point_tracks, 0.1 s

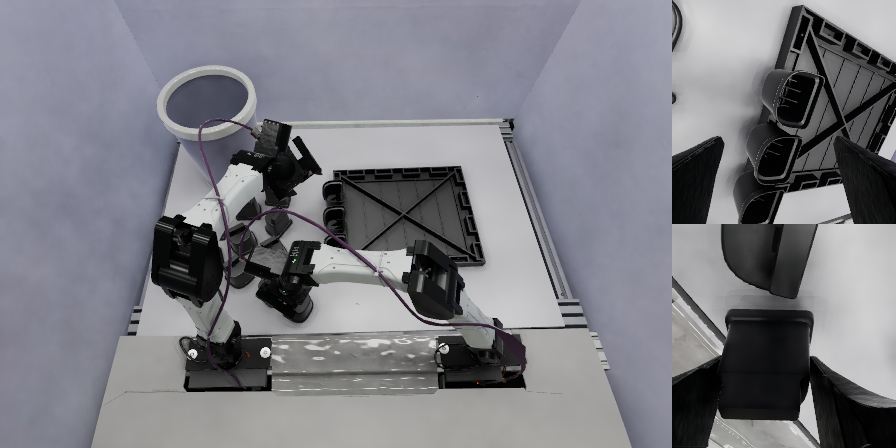R -101 190 911, -26 39 88, 48 -74 47, 63. L -82 -115 970, 26 -12 96, 79 -55 -28, 86. Camera 960, -1 -49 -87
0: (304.1, 289.6, 0.805)
1: (286.0, 315.1, 0.891)
2: (303.8, 287.1, 0.930)
10: (287.3, 180.8, 0.855)
11: (320.6, 168.8, 0.955)
12: (289.9, 192.0, 0.985)

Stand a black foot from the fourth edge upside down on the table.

0: (307.3, 291.2, 0.818)
1: (297.3, 309.8, 0.916)
2: (305.8, 295.7, 0.935)
10: (287.3, 180.8, 0.855)
11: (320.5, 168.7, 0.955)
12: (289.8, 192.0, 0.985)
